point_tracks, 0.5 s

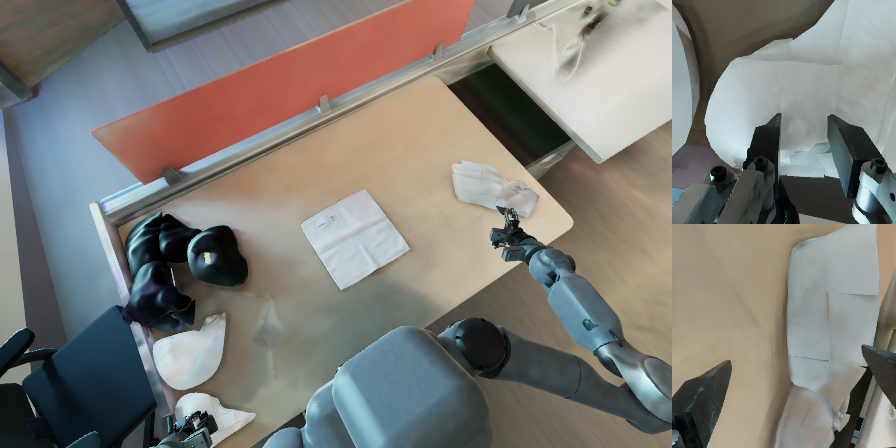R 573 -22 1178, -8 -48 87, -6 -87 -48, 88. L -393 568 947, -10 20 97, 43 89 -14, 29. Camera 1155, 0 -39 -92
0: (513.8, 234.9, 1.073)
1: (492.7, 230.9, 1.204)
2: (497.9, 204.5, 1.152)
10: (185.9, 438.3, 0.830)
11: (203.6, 428.6, 0.944)
12: (197.2, 412.0, 0.951)

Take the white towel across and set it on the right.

0: (513.8, 234.8, 1.073)
1: (492.6, 230.9, 1.204)
2: (497.9, 204.5, 1.152)
10: (186.8, 439.4, 0.829)
11: (202.8, 425.0, 0.945)
12: (200.1, 418.2, 0.948)
